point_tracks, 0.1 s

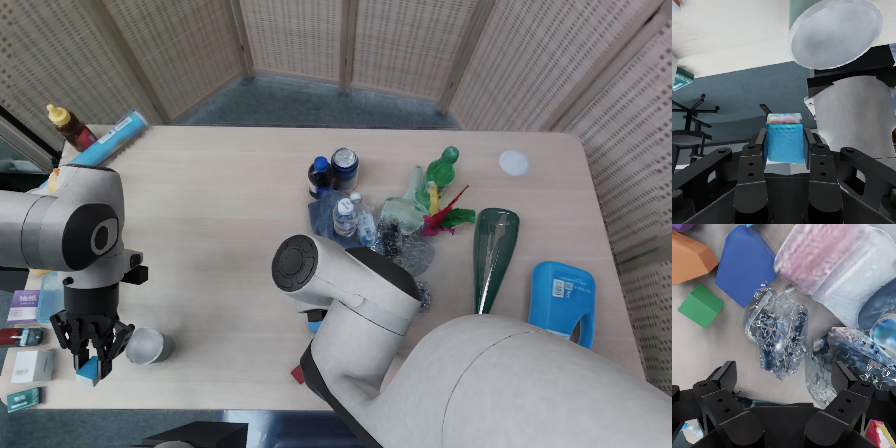R 80 130 752, 39 26 88, -18 -92 35, 85. L -404 233 660, -14 96 24, 98 17 -11, 30. Camera 854, 2 -36 -93
0: (355.9, 284.6, 0.646)
1: (384.2, 320.2, 0.733)
2: (372.2, 266.0, 0.770)
10: (92.4, 298.4, 0.631)
11: (106.9, 367.5, 0.658)
12: (79.3, 361.3, 0.663)

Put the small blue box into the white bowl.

0: (355.8, 284.6, 0.646)
1: (384.1, 320.3, 0.733)
2: (372.2, 266.1, 0.770)
10: (119.1, 277.5, 0.699)
11: (119.0, 347.8, 0.684)
12: (107.4, 347.6, 0.684)
